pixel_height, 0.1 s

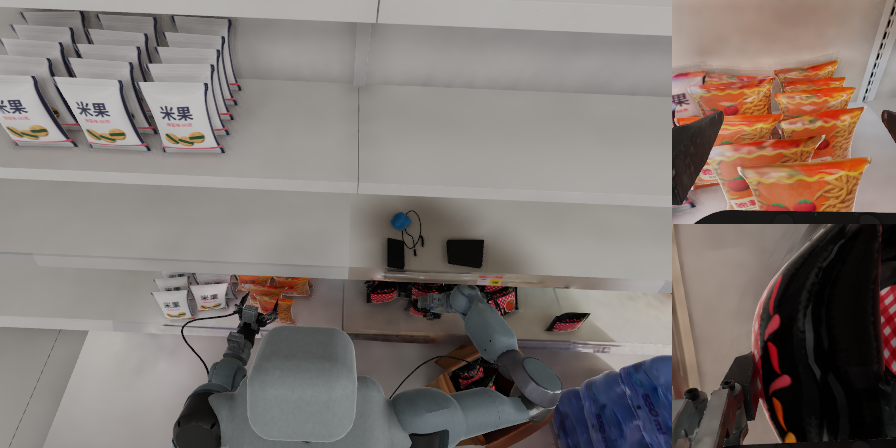R 376 1423 536, -23 94 25, 8 -23 97, 50. L -216 1217 504, 21 27 94, 98 -1 -22, 101. Camera 1602, 2 84 55, 100 -2 0

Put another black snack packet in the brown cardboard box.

R424308181500500500489
